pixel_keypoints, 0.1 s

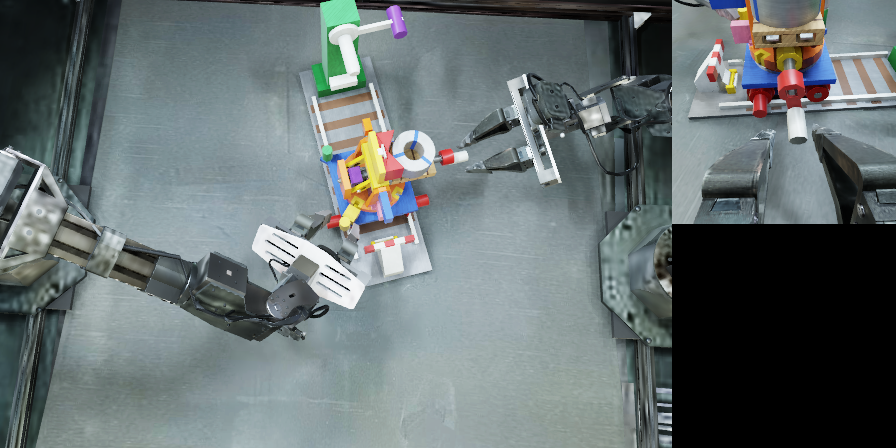R 187 -95 923, -90 30 31, -23 -94 25, 27. L 6 0 889, 37 -44 82, 86 50 -12, 29. Camera 948, 1 -25 -97

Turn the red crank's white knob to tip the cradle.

R712357501631419502623379501 L473561503523509502495484502
